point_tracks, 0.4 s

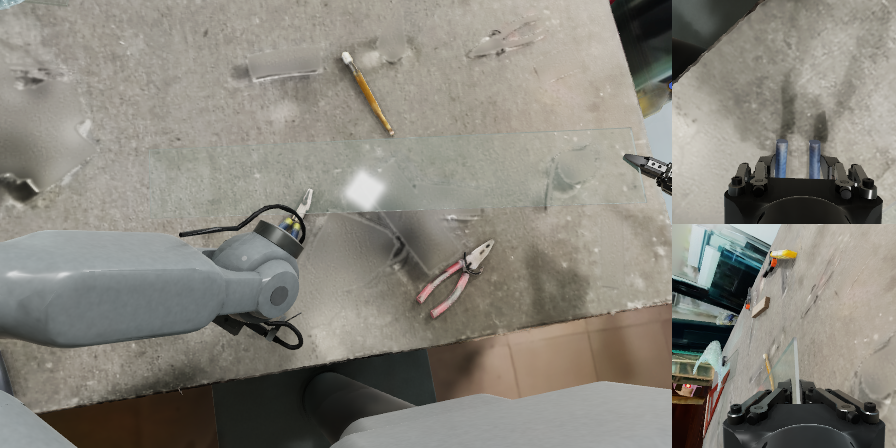R 488 -109 858, -81 -47 35, 31 18 94, 10. L -124 85 839, -13 13 98, -85 -53 -4, 51. Camera 867, 16 -21 -96
0: (706.4, 191.0, 0.815)
1: (631.8, 155.9, 0.843)
2: (627.7, 161.3, 0.872)
10: (258.0, 273.2, 0.721)
11: (240.9, 264.6, 0.837)
12: (278.3, 287.5, 0.840)

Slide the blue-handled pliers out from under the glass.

0: (706.5, 191.0, 0.815)
1: (631.5, 156.3, 0.846)
2: (628.1, 160.6, 0.869)
10: (229.6, 302.2, 0.706)
11: (230.5, 295.6, 0.825)
12: (243.7, 309.2, 0.824)
